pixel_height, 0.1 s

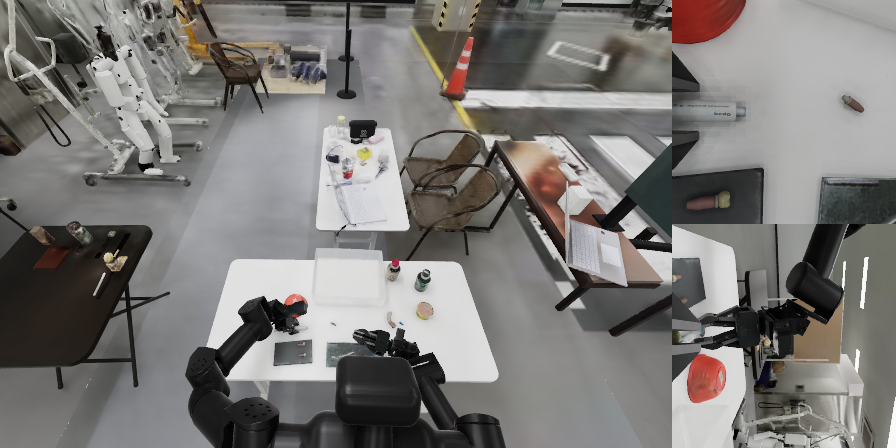R 102 1129 450, -95 -3 31, 31 0 95, 10. L -154 1243 525, 42 91 4, 9 0 -100, 31. Camera 1263, 1 74 68, 100 -2 0

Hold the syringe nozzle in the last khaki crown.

R357335134500500500490 L295328020500500500501
